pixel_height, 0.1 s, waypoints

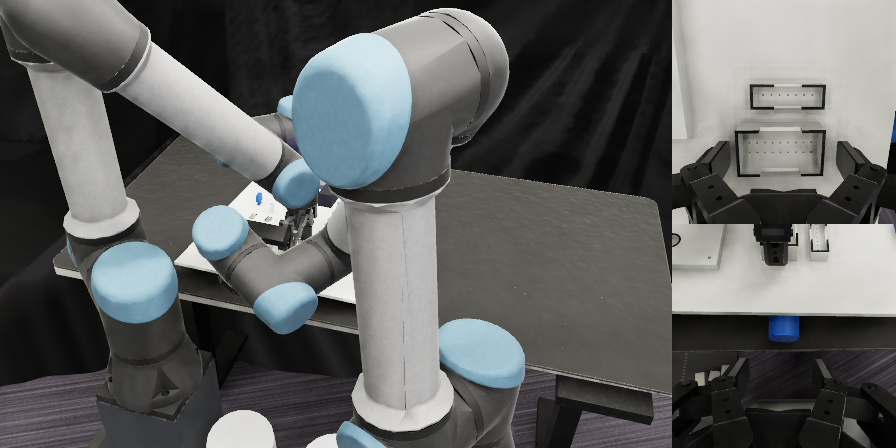R -116 780 865, 15 87 48, 95 1 -31, 52. L -73 789 1017, -4 99 -11, -31 -12 -94, 85. Camera 840, 0 58 81, 100 0 0

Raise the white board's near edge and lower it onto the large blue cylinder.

R269299060500501500501 L298232092498500501499
